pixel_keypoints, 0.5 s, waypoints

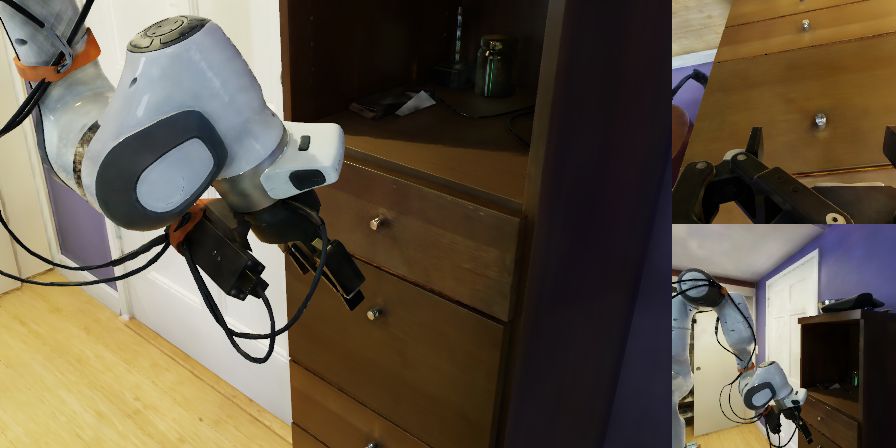R -3 69 781, 39 65 65, -59 -36 72, 86. Camera 512, 0 -90 -45

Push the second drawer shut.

done
